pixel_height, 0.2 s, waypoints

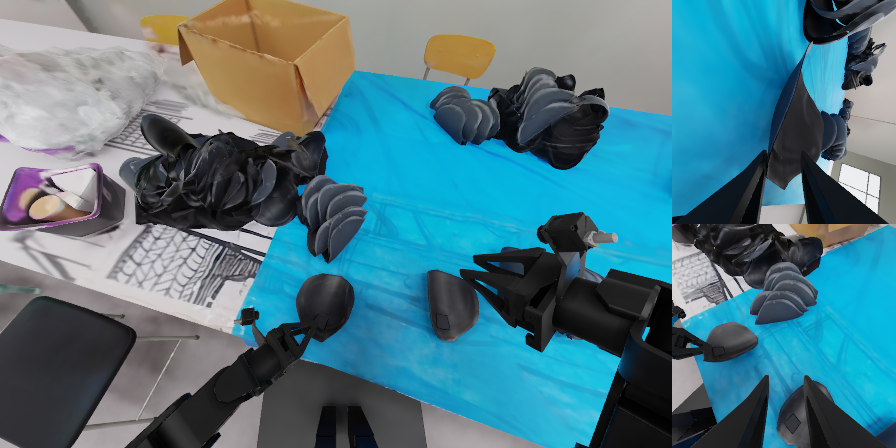R 192 297 100, -51 62 60, 76 1 64, 29. L -55 522 43, 67 49 56, 38 -87 30, 29. Base. Camera 569, 0 87 50, 100 0 0

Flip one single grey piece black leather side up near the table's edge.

R476269271500500500501 L303335046498499500501 B500500500
